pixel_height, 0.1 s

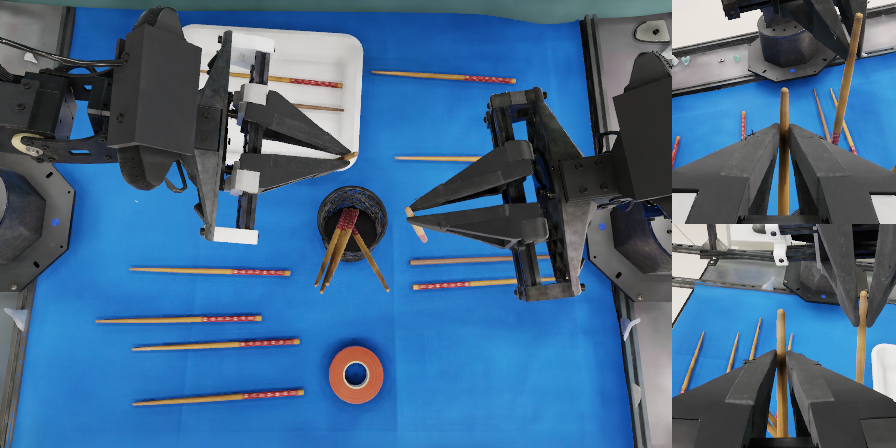R 73 338 82, -96 26 -10, -11 -5 99, 4. L 6 344 130, 96 29 -2, -8 19 -98, 3. Camera 665, 2 98 21, 100 -2 0

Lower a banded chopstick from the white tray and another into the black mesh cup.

R406200326504502511496 L339168325498503488497
